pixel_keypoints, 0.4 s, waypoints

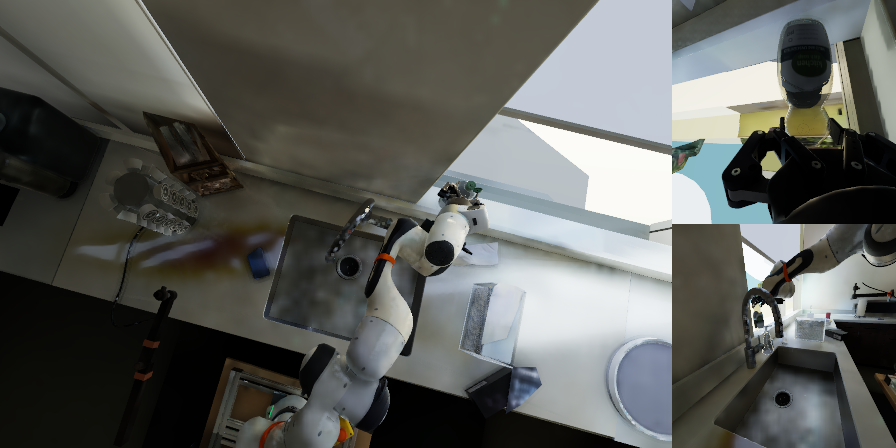R 402 -105 1104, 45 -52 73, -82 -56 11, 65. Camera 1356, 0 -19 -98

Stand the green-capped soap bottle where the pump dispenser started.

R622480481637457484624444480
